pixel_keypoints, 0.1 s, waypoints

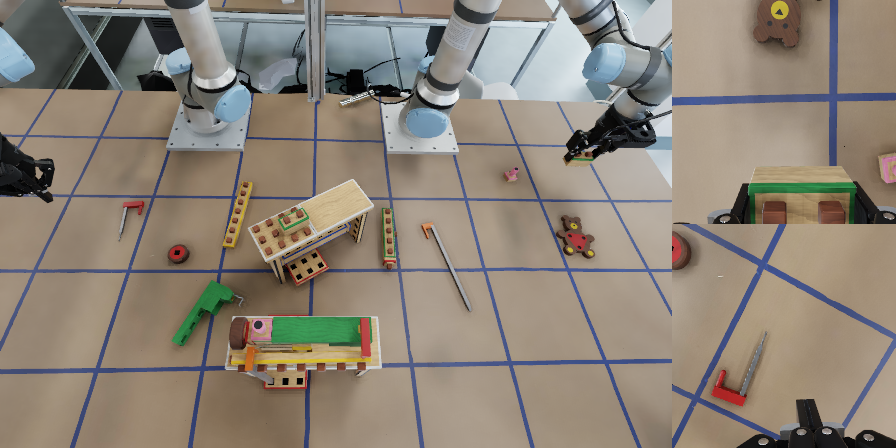R -644 -62 698, -5 50 87, -86 43 -29, 0. L 712 -193 921, -4 50 87, -100 -1 -4, 64. Camera 809, 4 -50 -87

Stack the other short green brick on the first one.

R165404499217456499207461499 L784322398739376411755377409
